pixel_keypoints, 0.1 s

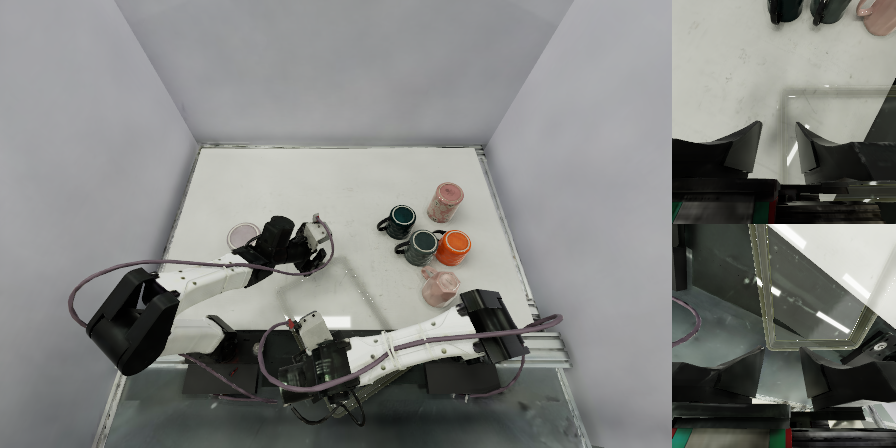R -9 346 665, -11 31 95, 87 -44 24, 54. L -51 90 846, 71 -4 70, 49 75 -45, 53. Camera 858, 0 -51 -86

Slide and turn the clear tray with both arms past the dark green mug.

R496759501479756499505731497 L448554501487558503477533498
